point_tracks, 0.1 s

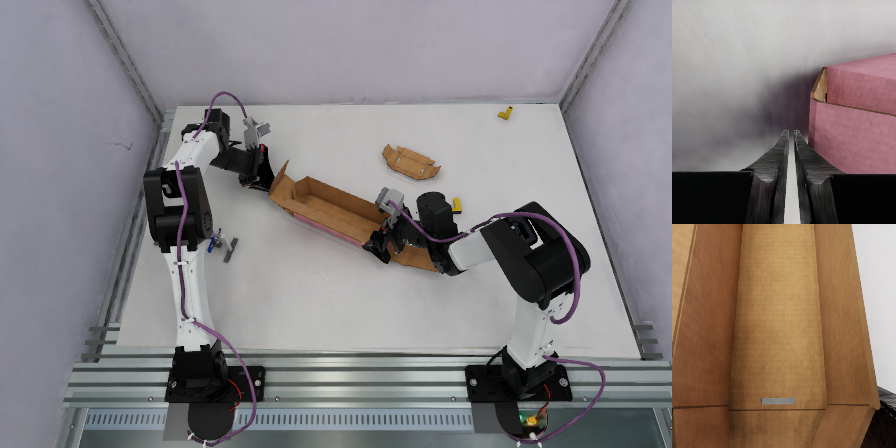R 89 20 1051, -80 -17 58, 47 -78 41, 78. L -149 -91 1114, 77 20 61, 63 -6 -77, 3. Camera 946, -4 -50 -87
0: (419.2, 242.6, 0.982)
1: (364.2, 249.2, 1.031)
2: (382.2, 216.6, 1.071)
10: (233.4, 174.9, 1.041)
11: (279.2, 187.1, 1.105)
12: (274.3, 188.2, 1.123)

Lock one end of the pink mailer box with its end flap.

0: (419.2, 242.6, 0.982)
1: (364.8, 248.1, 1.032)
2: (381.6, 217.7, 1.070)
10: (234.5, 172.9, 1.033)
11: (281.5, 184.9, 1.093)
12: (276.6, 186.3, 1.113)
